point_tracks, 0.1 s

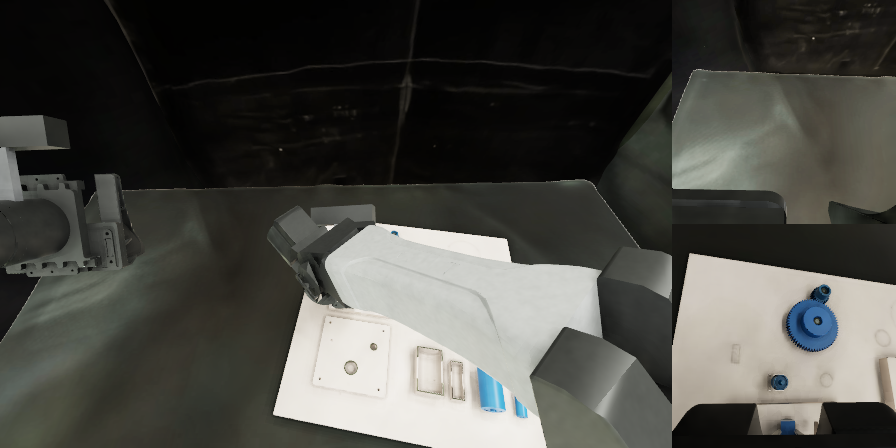R 44 125 553, 30 8 95, 95 -4 -30, 9. L -290 35 405, -4 -13 99, 100 -5 4, 74. Camera 546, -2 -63 -78
0: (342.2, 308.2, 0.439)
1: (353.5, 296.2, 0.557)
2: (370.0, 296.7, 0.548)
10: (18.1, 280.7, 0.286)
11: (144.9, 249.6, 0.407)
12: (69.1, 253.4, 0.403)

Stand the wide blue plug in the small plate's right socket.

0: (342.9, 308.1, 0.437)
1: (352.2, 294.8, 0.555)
2: (363.6, 295.6, 0.550)
10: (18.2, 280.6, 0.286)
11: (145.0, 249.8, 0.407)
12: (69.1, 253.4, 0.403)
